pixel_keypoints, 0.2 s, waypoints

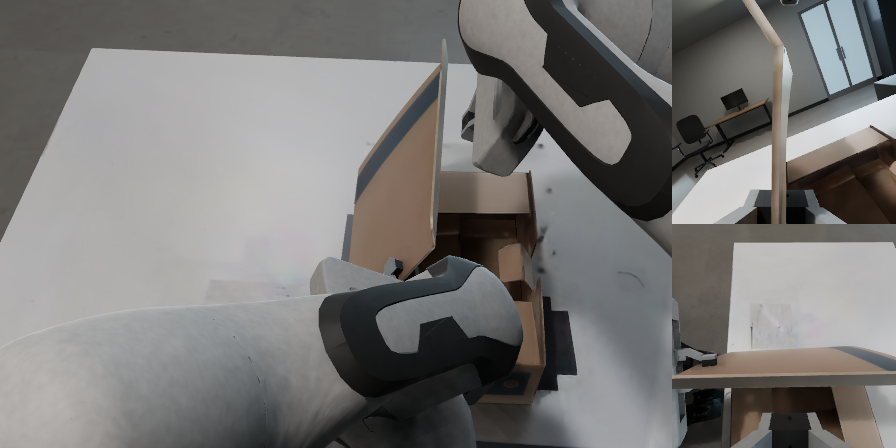R 141 -103 791, -35 52 78, 15 -79 60, 0. L 70 52 828, -1 -59 81, 91 32 25, 5. Camera 926, -1 -65 -76

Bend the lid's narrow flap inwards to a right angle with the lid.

R696224510633362507635337510 L589696508584578505569569505
